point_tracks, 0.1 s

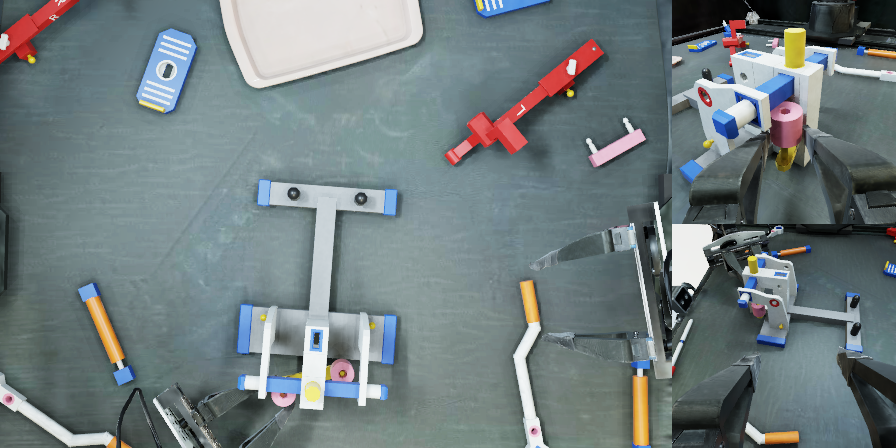R 197 71 687, -92 16 37, -15 -99 4, 58. L -63 185 806, 82 -56 13, 56 83 -2, 25. Camera 871, 2 -3 -100
0: (690.8, 284.6, 0.643)
1: (555.9, 343.1, 0.686)
2: (542.0, 259.0, 0.689)
10: (183.8, 461.4, 0.790)
11: (289.4, 412.6, 0.805)
12: (266.1, 378.0, 0.806)

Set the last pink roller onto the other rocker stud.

0: (690.8, 284.5, 0.643)
1: (555.9, 343.1, 0.686)
2: (542.0, 258.6, 0.689)
10: (184.8, 460.3, 0.792)
11: (286.7, 406.2, 0.807)
12: (269.3, 380.9, 0.807)
